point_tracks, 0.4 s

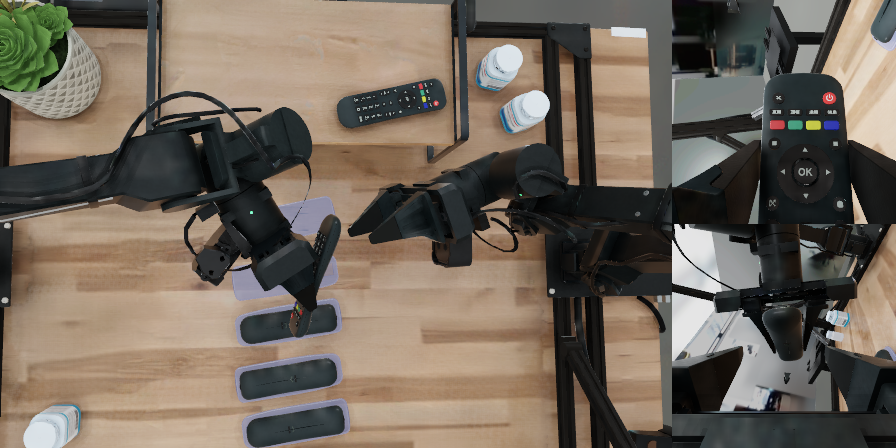R 36 9 634, -90 39 -21, -26 -7 96, 78. L -36 82 627, 48 82 30, -27 -19 94, 43. Camera 851, 9 -8 -99
0: (453.9, 193.1, 0.659)
1: (381.2, 235.5, 0.586)
2: (354.6, 228.3, 0.681)
10: (250.4, 208.6, 0.591)
11: (299.7, 286.4, 0.657)
12: (311.4, 303.2, 0.598)

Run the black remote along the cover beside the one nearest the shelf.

0: (443.4, 198.2, 0.653)
1: (369.7, 247.4, 0.583)
2: (343.6, 232.9, 0.677)
10: (250.1, 208.4, 0.591)
11: (303.1, 291.6, 0.637)
12: (306.9, 297.0, 0.618)
